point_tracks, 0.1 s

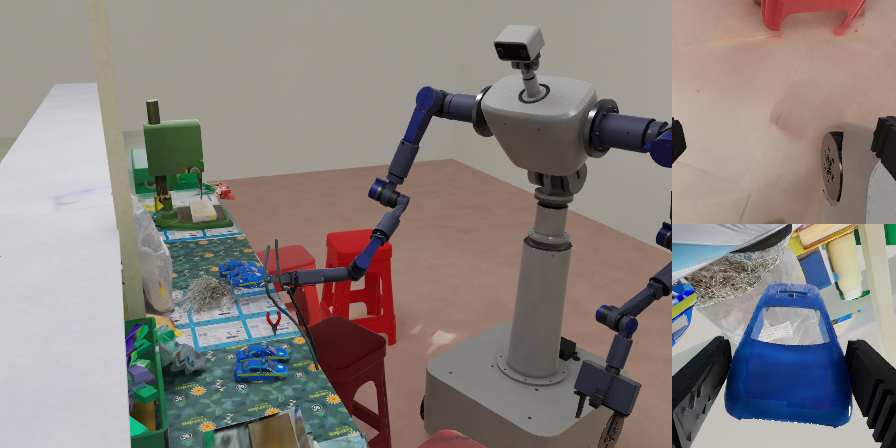R -202 176 1860, -93 4 -36, 36 -12 -93, 50. L 707 542 1621, -27 95 12, -65 -28 71, 82. Base. Camera 857, 0 -94 -34
0: (308.0, 277.2, 1.904)
1: (269.0, 280.4, 1.893)
2: (274.8, 279.7, 1.827)
10: (608.5, 381.5, 1.606)
11: (576.6, 412.4, 1.657)
12: (612.2, 431.6, 1.584)
base: (0.000, 0.000, 0.000)

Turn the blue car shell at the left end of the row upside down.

0: (307.9, 277.3, 1.903)
1: (269.4, 276.8, 1.884)
2: (274.0, 283.0, 1.834)
10: (608.6, 381.4, 1.606)
11: (576.7, 412.3, 1.657)
12: (612.3, 431.6, 1.584)
